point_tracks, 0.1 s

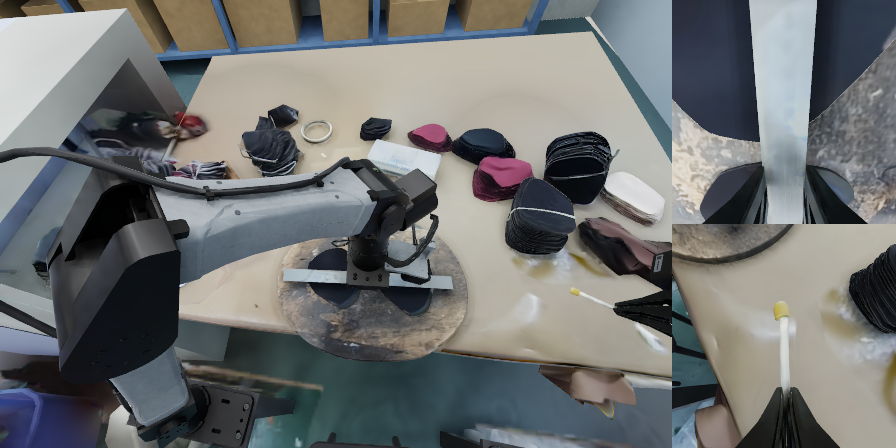R 415 123 410, -45 12 88, 55 -74 38, 5. L 58 96 536, 7 53 84, -9 85 -52, 24. Camera 556, -9 -53 -85
0: (781.8, 327.2, 0.304)
1: (626.8, 318.1, 0.406)
2: (629.7, 303.0, 0.415)
10: (368.8, 245.6, 0.435)
11: (366.8, 287.3, 0.525)
12: (367.6, 264.9, 0.548)

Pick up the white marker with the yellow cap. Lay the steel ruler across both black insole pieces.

0: (781.8, 327.2, 0.304)
1: (627.1, 316.5, 0.406)
2: (629.5, 304.4, 0.414)
10: (369.8, 244.0, 0.429)
11: (369.4, 284.2, 0.521)
12: (369.9, 264.6, 0.540)
